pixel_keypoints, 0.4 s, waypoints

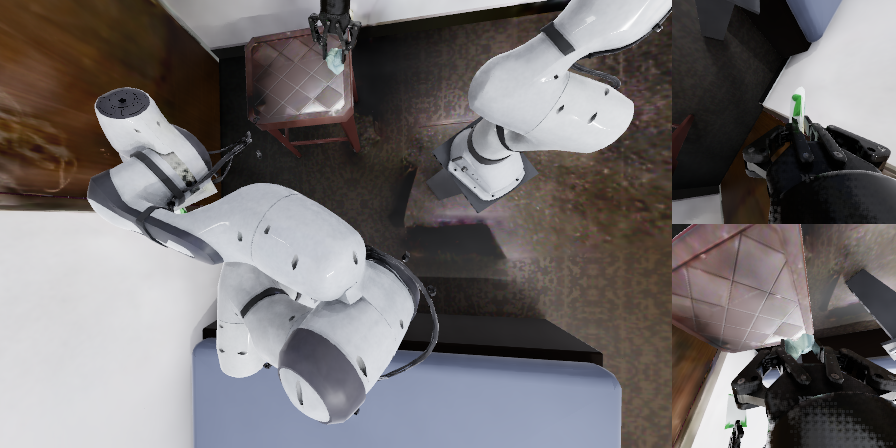R -5 -481 769, -2 50 86, 95 28 -14, 53. L -425 -60 693, -33 35 88, -72 50 -47, 18. Camera 945, -16 2 -99

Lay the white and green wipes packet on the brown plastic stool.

R491152562487226543497228550 L348399493347431500356428488
